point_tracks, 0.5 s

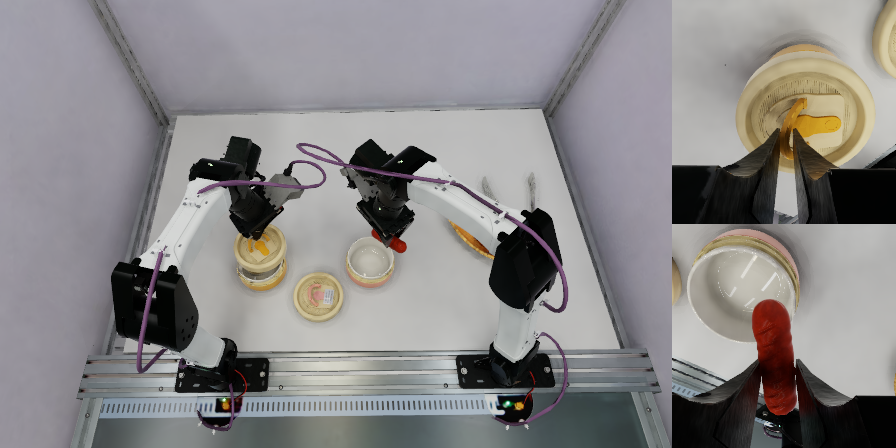R 118 30 943, -9 39 92, 79 -53 30, 27. L -175 20 949, 26 32 91, 57 71 -42, 9. Camera 968, -2 -49 -87
0: (401.5, 215.1, 0.834)
1: (381.0, 243.1, 0.936)
2: (397.1, 231.6, 0.951)
10: (231.3, 214.6, 0.840)
11: (260.8, 237.6, 0.943)
12: (254.4, 228.3, 0.955)

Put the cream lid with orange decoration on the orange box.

0: (377.5, 225.1, 0.853)
1: (367.8, 253.0, 0.955)
2: (377.6, 246.3, 0.963)
10: (223.8, 229.9, 0.846)
11: (254.6, 249.2, 0.950)
12: (250.4, 242.6, 0.959)
